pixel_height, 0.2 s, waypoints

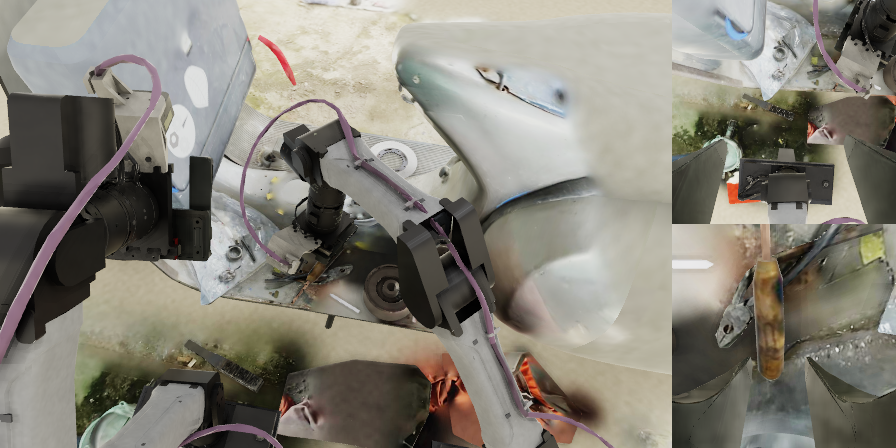R -16 759 449, -15 97 -21, -84 -1 55, 40. L -189 462 299, 6 70 71, 100 0 -8, 87. Camera 811, 0 84 55, 100 0 0

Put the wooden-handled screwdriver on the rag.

R327254040498500498499 L167226350
